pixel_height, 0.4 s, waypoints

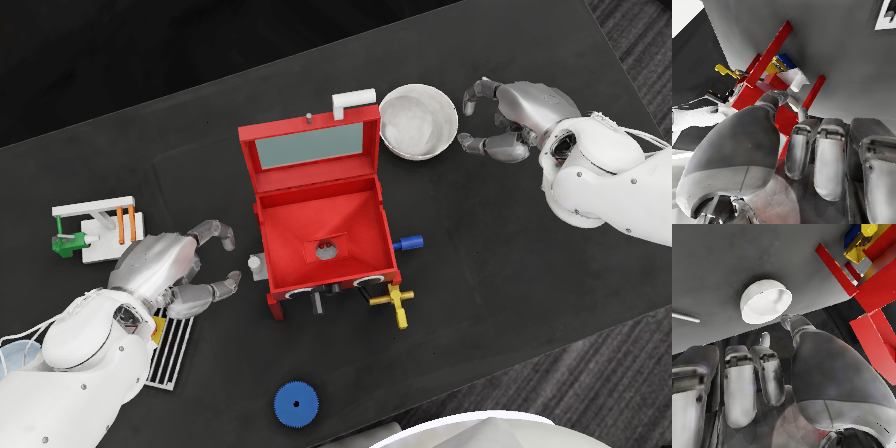R 185 842 422, -51 85 17, -23 6 -97, 31, tips -52 -75 198, -46 -110 198, -24 -75 100, -4 -78 94, 14 -85 84. L -140 850 224, 59 78 18, -26 -3 97, 30, tips -47 78 197, -46 116 197, -22 76 100, -2 78 94, 15 87 84. Camera 964, 0 95 31, 100 0 0

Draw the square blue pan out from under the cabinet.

R422217071500467495502t500499500i500501500l500500500 L230262114500500500502t500500500i500500500
